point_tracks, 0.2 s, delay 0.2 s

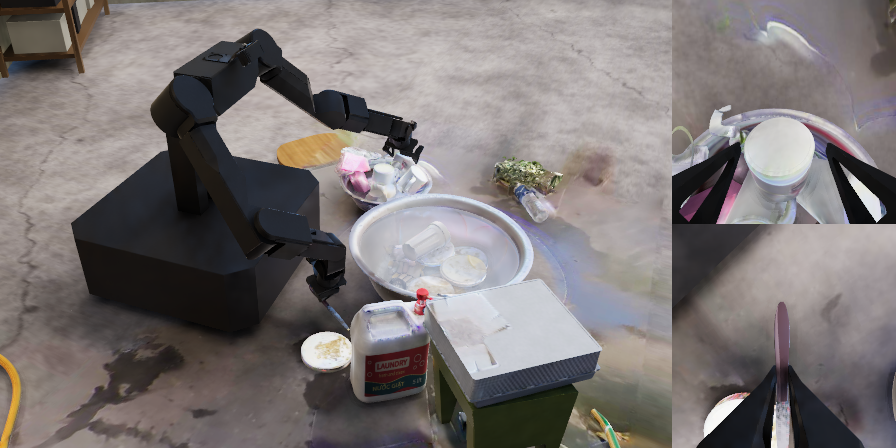R -41 218 1918, -16 65 74, 85 -29 44, 13. L 264 -254 2486, 19 55 82, 86 31 -41, 98. Camera 1331, 0 -83 -56
0: (328.2, 273.5, 1.829)
1: (317.4, 299.4, 1.911)
2: (326.9, 295.6, 1.925)
10: (401.3, 137.4, 2.387)
11: (418.6, 162.0, 2.462)
12: (390.9, 153.7, 2.509)

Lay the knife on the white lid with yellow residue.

0: (328.2, 289.4, 1.773)
1: (321.8, 313.0, 1.864)
2: (328.6, 311.9, 1.868)
10: (401.0, 139.5, 2.390)
11: (417.6, 164.6, 2.465)
12: (389.5, 156.1, 2.510)
